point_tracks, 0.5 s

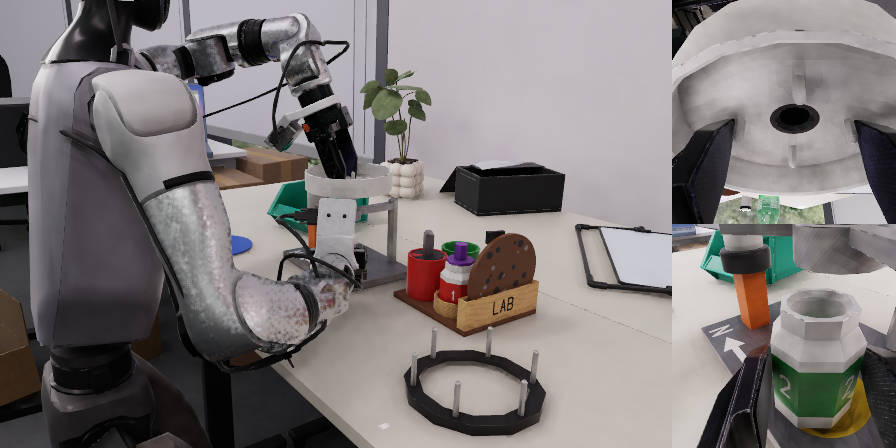R 9 37 836, 11 -21 97, 99 5 -10, 44. L 15 -68 816, 39 91 16, 24 -27 93, 63. Camera 327, 0 -96 -29
0: (332.6, 273.9, 0.719)
1: (320.5, 248.4, 0.839)
2: (364.0, 250.8, 0.833)
10: (313.2, 96.8, 0.797)
11: (352.9, 170.7, 0.855)
12: (339.9, 182.0, 0.777)

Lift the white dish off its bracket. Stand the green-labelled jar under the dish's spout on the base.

0: (336.7, 275.6, 0.723)
1: (339.9, 250.1, 0.841)
2: (353.5, 250.6, 0.838)
10: (313.3, 96.8, 0.797)
11: (352.0, 171.6, 0.849)
12: (341.0, 181.1, 0.783)
